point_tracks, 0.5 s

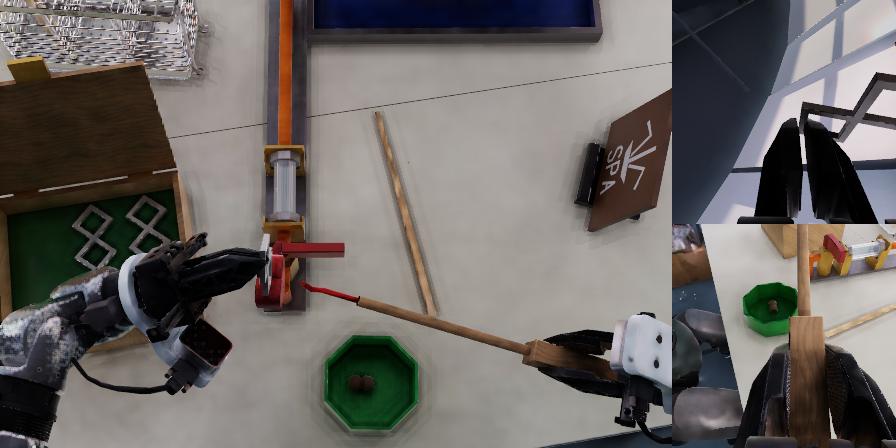R 192 119 805, -88 -7 46, 24 -92 30, 20. L -64 32 721, 89 -24 -38, 26 -41 87, 5. Camera 930, 0 -32 -95
0: (698.6, 379.0, 0.750)
1: (550.0, 380.5, 0.799)
2: (557.4, 336.7, 0.811)
10: (132.6, 296.6, 0.766)
11: (260.4, 258.0, 0.731)
12: (249.8, 272.0, 0.710)

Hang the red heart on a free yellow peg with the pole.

0: (680.9, 374.3, 0.746)
1: (534.7, 364.1, 0.799)
2: (538.6, 342.1, 0.805)
10: (131.9, 296.3, 0.765)
11: (258.3, 258.4, 0.728)
12: (249.6, 269.8, 0.710)
